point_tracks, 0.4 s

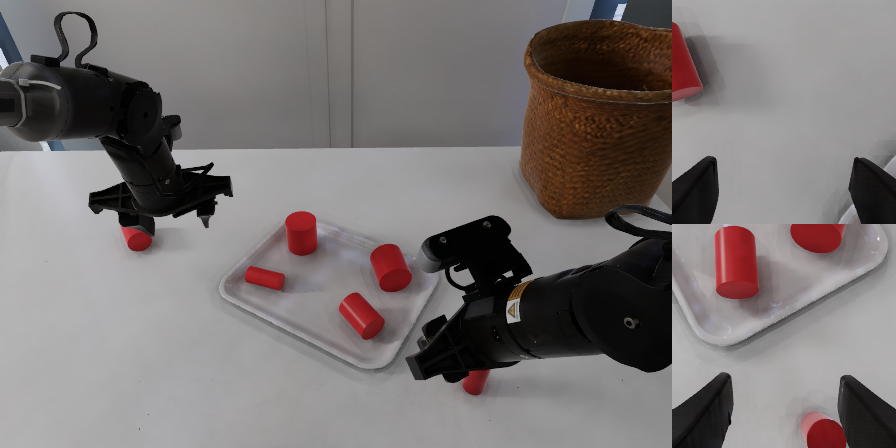R 119 112 464, -25 32 91, 88 -31 35, 56. L -212 -3 619, -4 48 88, 99 -13 11, 70. Camera 472, -2 -77 -64
0: (528.7, 319.9, 0.354)
1: (422.5, 350.1, 0.451)
2: (482.2, 319.9, 0.478)
10: (150.7, 170.0, 0.514)
11: (212.7, 217.4, 0.624)
12: (144.7, 225.9, 0.614)

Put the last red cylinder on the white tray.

0: (580.2, 320.3, 0.331)
1: (468.4, 368.4, 0.425)
2: (533.5, 339.1, 0.448)
10: (121.7, 158.9, 0.527)
11: (179.1, 203.8, 0.643)
12: (111.5, 220.3, 0.618)
